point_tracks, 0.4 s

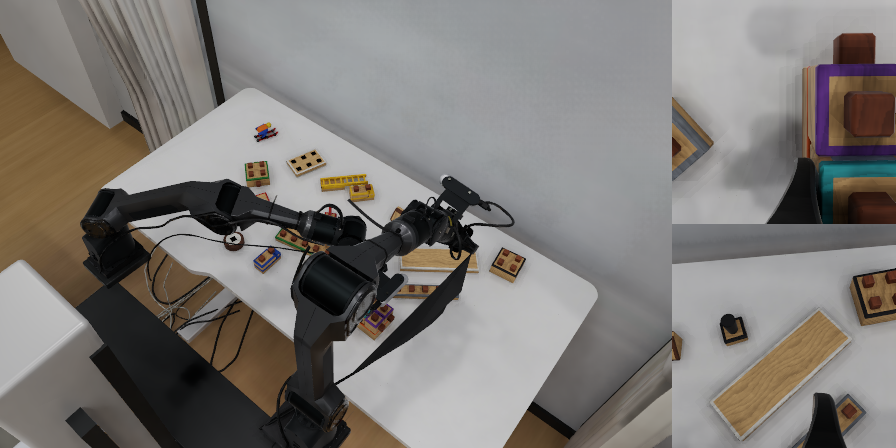R 236 10 1152, 41 6 91, 73 58 -37, 47. L 72 186 1280, 19 73 66, -67 58 -46, 63. Camera 1182, 0 -61 -79
0: (438.3, 225.8, 1.043)
1: (440.1, 219.4, 1.164)
2: (466.6, 238.7, 1.140)
10: (359.6, 270.7, 1.201)
11: (356.0, 319.3, 1.261)
12: (380.0, 295.1, 1.299)

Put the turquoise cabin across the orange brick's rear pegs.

0: (438.3, 225.8, 1.043)
1: (440.1, 219.5, 1.164)
2: (466.5, 238.7, 1.140)
10: (355.6, 277.7, 1.226)
11: (354.6, 318.3, 1.297)
12: (366.6, 306.6, 1.317)
